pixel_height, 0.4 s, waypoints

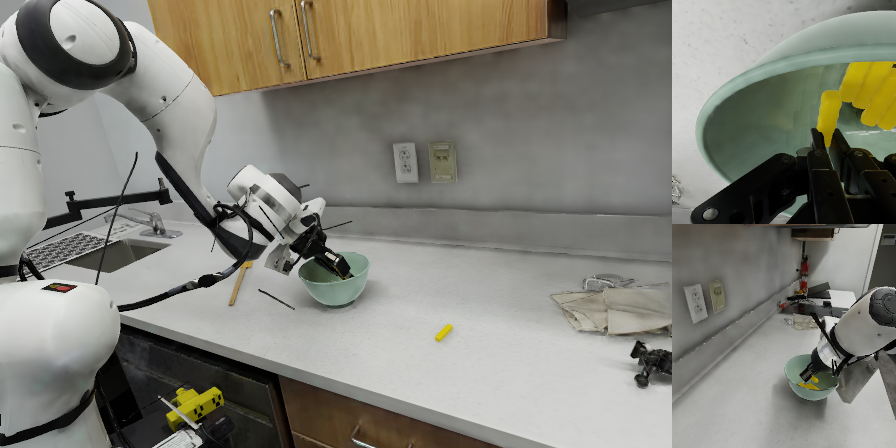R -30 423 855, 57 82 7, -45 23 86, 10. Camera 473, -5 31 95, 99 15 0

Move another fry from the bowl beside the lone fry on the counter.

R354249133499497504490
